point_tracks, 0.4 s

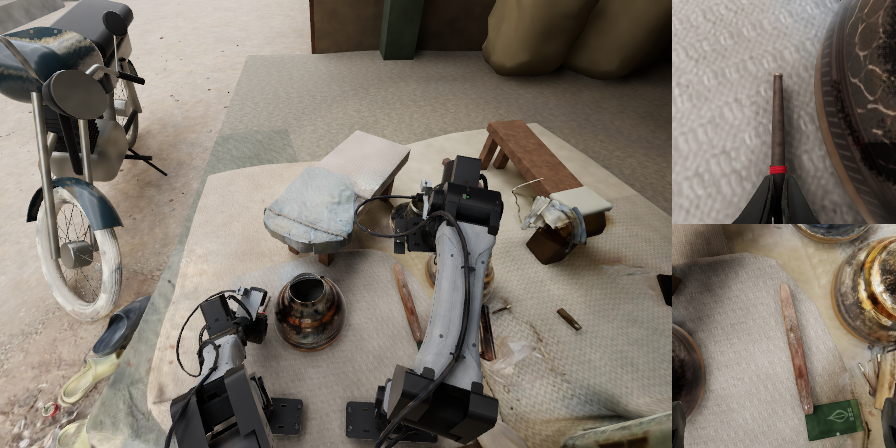R 186 43 624, 2 26 97, 100 4 -3, 98. L -212 259 818, 17 0 98, 97 16 -17, 7. Camera 802, 1 -67 -74
0: (442.4, 230.7, 0.508)
1: (395.6, 242.7, 0.626)
2: (451.5, 245.3, 0.622)
10: (238.4, 332.3, 0.700)
11: (264.4, 317.8, 0.816)
12: (255.5, 315.8, 0.821)

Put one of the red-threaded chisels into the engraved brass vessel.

10: (234.0, 323.4, 0.681)
11: (258.7, 308.0, 0.799)
12: (251.7, 306.3, 0.801)
